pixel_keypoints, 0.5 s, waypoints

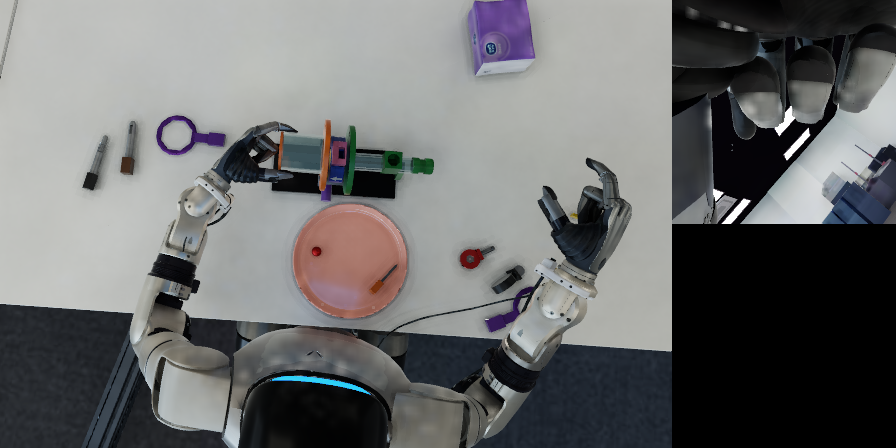R 288 -54 642, -45 -84 30, -70 54 46, 47, tips -16 -67 127, -16 -128 125, -1 -82 78, 13 -84 74, 29 -88 66. L -71 -106 801, 99 4 -17, 6 -99 15, 55, tips 17 56 136, 15 125 135, 20 80 83, 32 82 74, 44 86 63. Camera 899, 0 -12 -99

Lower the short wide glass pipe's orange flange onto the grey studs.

R793560500760409498707459502t500499500i500501500r500500500 L382390494457378488455408497t500500500i500500500m500500500
